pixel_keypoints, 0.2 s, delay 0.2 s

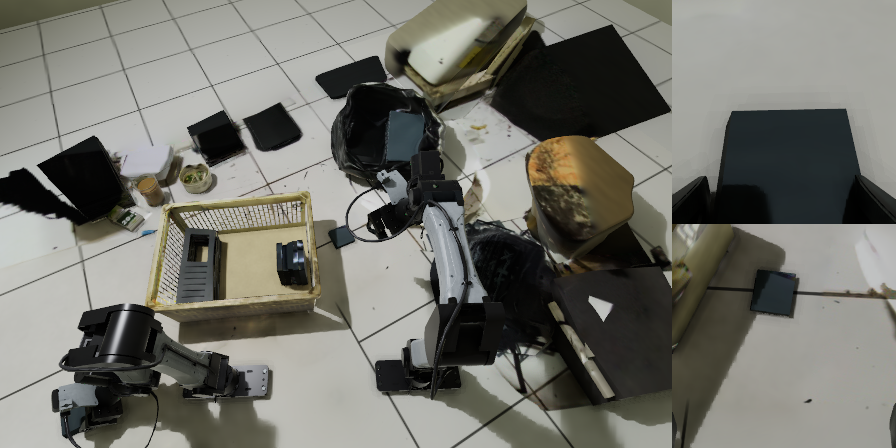R 121 -13 893, -36 15 92, 82 -42 39, 97. L -588 442 868, -75 62 23, -46 -74 50, 67. Camera 972, -2 -55 -84

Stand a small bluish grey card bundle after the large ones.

R527458584494496586536469569 L249719414210734408213782420
